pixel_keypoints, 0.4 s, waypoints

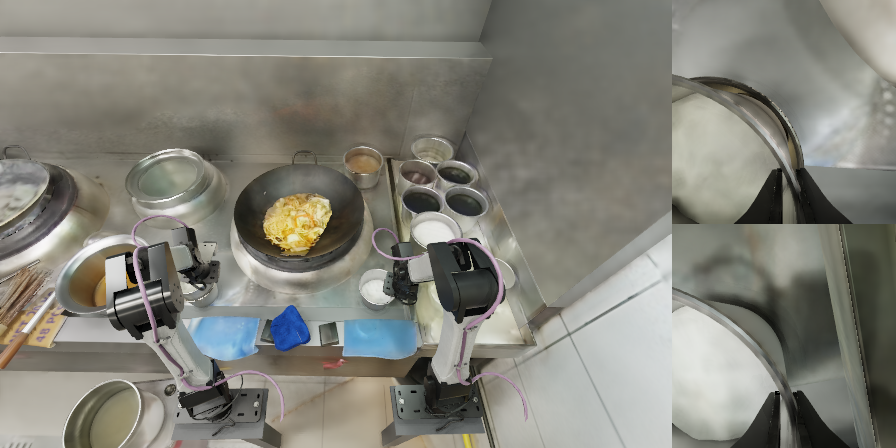R 195 223 986, -4 41 91, 96 25 -7, 6. L -407 167 956, -10 34 94, 100 4 9, 6. Camera 917, 1 -64 -77

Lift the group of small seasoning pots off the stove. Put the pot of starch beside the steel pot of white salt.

R568583488557594490561596490 L357555481373566484368565485
